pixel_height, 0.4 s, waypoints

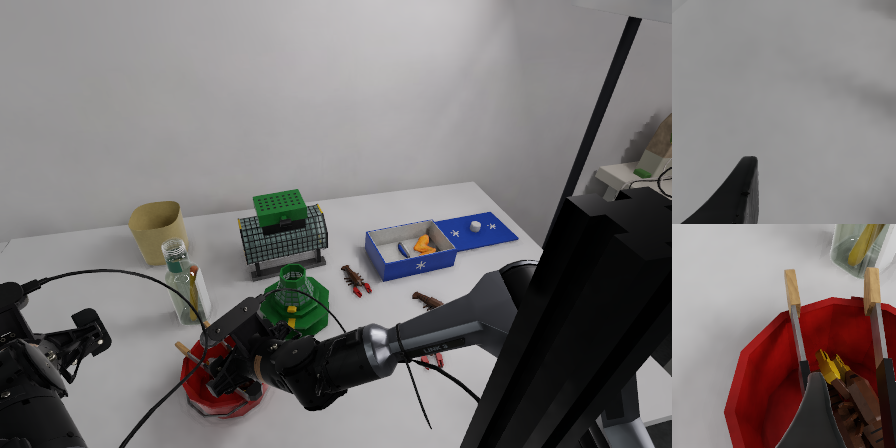R -168 526 360, -62 58 53, 64 -1 77, 61. L -369 407 271, -54 62 57, 73 1 68, 98. Camera 650, 0 60 80, 100 0 0

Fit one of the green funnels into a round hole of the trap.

R267293158492520481501 L037355244500499500501
